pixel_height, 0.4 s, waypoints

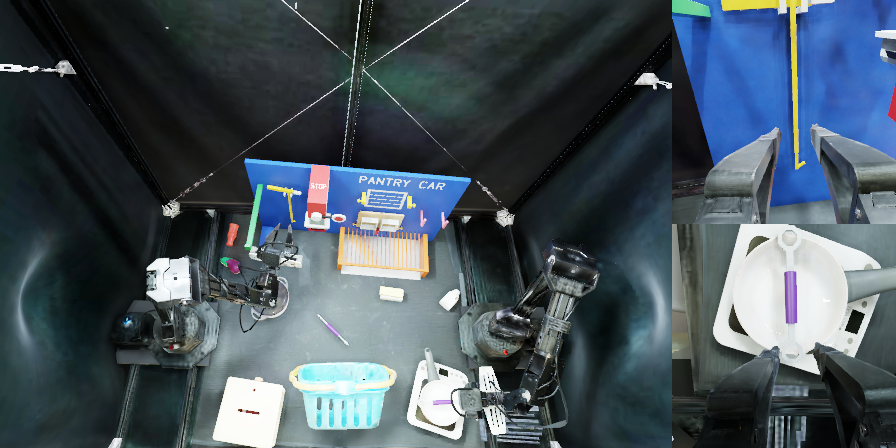R 391 1124 44, -41 91 0, -4 -2 100, 26. L -106 1057 510, 18 -8 98, 98 0 -19, 23. Camera 1244, 4 89 45, 100 -5 0

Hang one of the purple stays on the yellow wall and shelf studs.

R451402074500501501500 L284228187500500500501
